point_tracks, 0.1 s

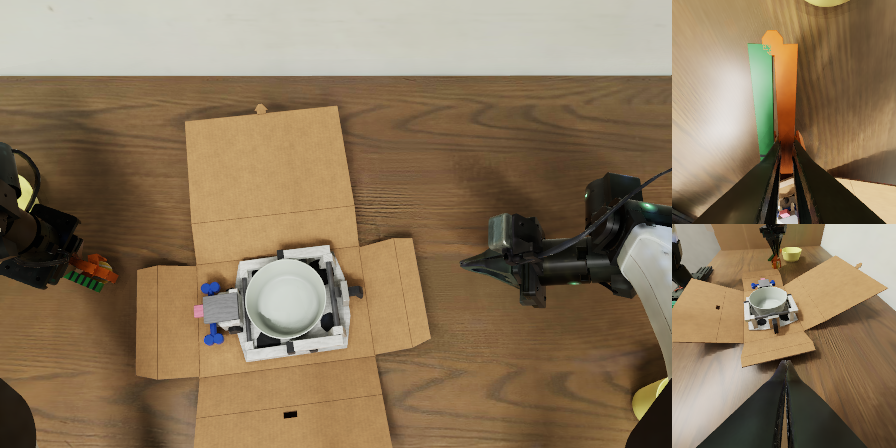R 181 55 712, -86 8 51, 13 -92 37, 0. L -389 54 779, 0 30 95, 34 -90 29, 13. Camera 818, 0 -37 -93
0: (567.0, 260.5, 0.650)
1: (470.3, 271.9, 0.708)
2: (470.9, 257.7, 0.715)
10: (26.4, 238.0, 0.665)
11: (77.0, 250.5, 0.784)
12: (66.1, 271.3, 0.774)

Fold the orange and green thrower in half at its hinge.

0: (567.0, 260.5, 0.650)
1: (470.3, 272.0, 0.708)
2: (470.9, 257.8, 0.715)
10: (13.6, 233.9, 0.636)
11: (64.4, 246.4, 0.755)
12: (57.8, 259.4, 0.750)
